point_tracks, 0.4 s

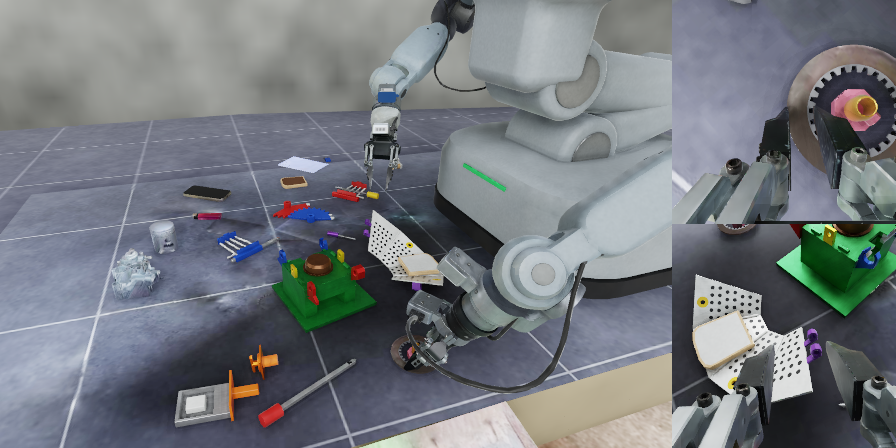R 105 -94 1040, -13 95 -28, -98 -9 15, 37. L 130 244 736, -42 62 66, 55 -40 73, 17. Camera 584, 0 -88 -48
0: (383.1, 142.8, 1.074)
1: (390.0, 187.0, 1.035)
2: (367.0, 185.3, 1.044)
10: (451.2, 332.5, 0.657)
11: (414.6, 356.7, 0.750)
12: (405.7, 370.4, 0.723)

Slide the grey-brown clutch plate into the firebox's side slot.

0: (383.1, 142.7, 1.073)
1: (389.8, 187.0, 1.035)
2: (367.1, 185.3, 1.044)
10: (454.9, 299.8, 0.655)
11: (415.8, 330.5, 0.742)
12: (410.9, 337.3, 0.728)
